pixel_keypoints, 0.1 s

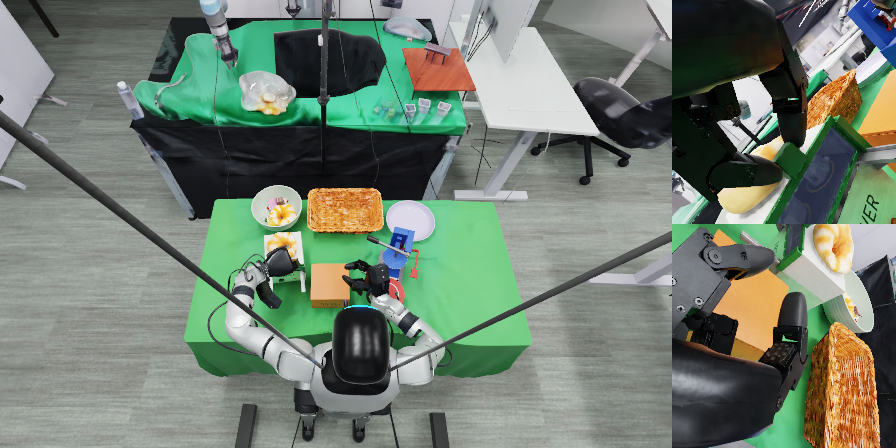R 32 157 1172, -98 -18 8, 18 -70 70, 28, tips -3 69 125, 2 105 125, -40 49 63. L -174 136 1211, -9 1 100, -99 12 -9, 20, tips -13 -73 122, -11 -103 121, -51 -47 58. Camera 1265, 1 -53 -85

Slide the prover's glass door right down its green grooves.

R546582500508582497511561503t500501500 L447567505446562505453561504i500500500
